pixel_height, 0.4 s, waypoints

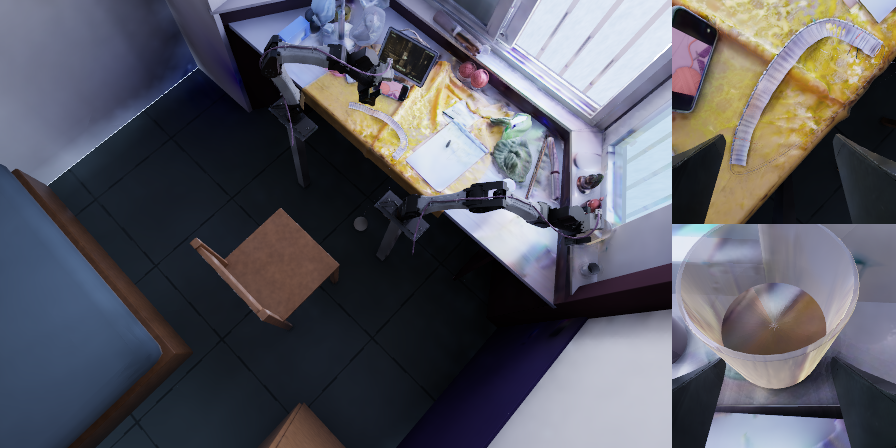R 954 1534 430, 93 33 -15, -16 0 -99, 86. L 152 1428 976, 69 73 -5, -7 0 -100, 86. Camera 1650, 0 96 29, 100 0 0

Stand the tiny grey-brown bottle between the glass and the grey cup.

R567219176500495495501 L374094223500500500501
